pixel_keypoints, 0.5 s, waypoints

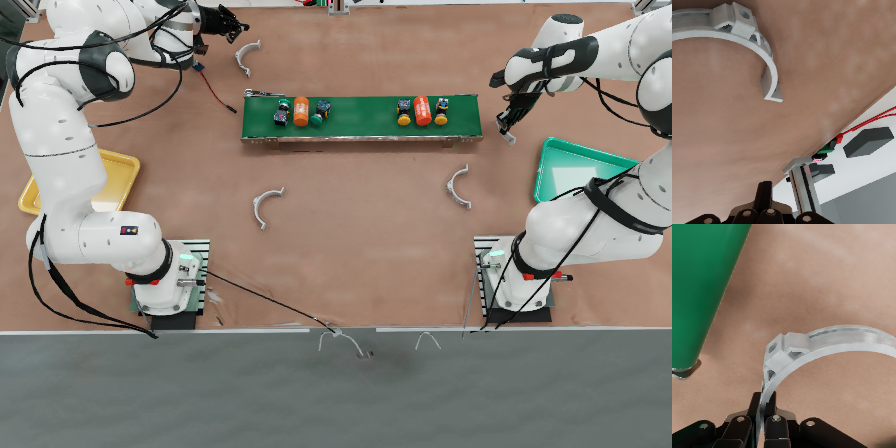R 542 -302 1108, 0 50 86, 87 -42 25, 7. L -307 -667 1170, 69 -24 68, -36 -93 4, 0. Camera 1068, -1 -27 -96

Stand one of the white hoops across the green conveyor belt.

R698298450668346454673344455 L377199500408201500412213500
